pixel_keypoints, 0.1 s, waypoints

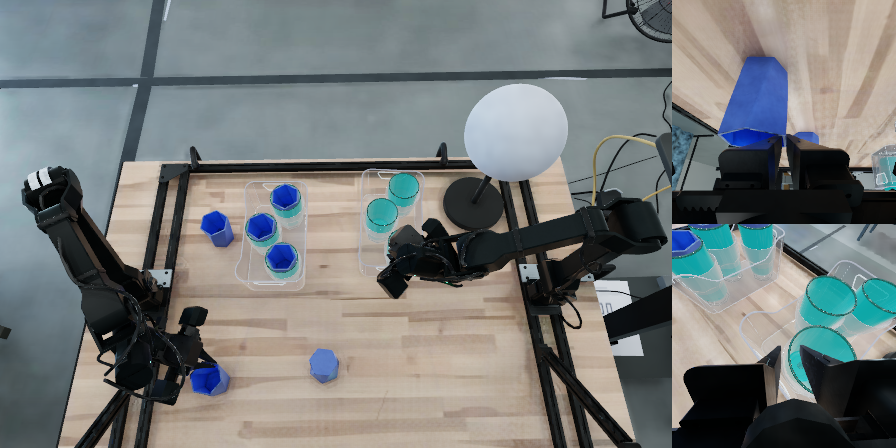R 131 66 964, -47 -9 88, 66 -70 28, 21. L -261 290 892, 65 47 59, 21 -87 46, 3. Camera 1018, -1 -43 -90

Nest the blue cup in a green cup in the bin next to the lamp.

R594554490552552490564530492 L322681491375700490372713493
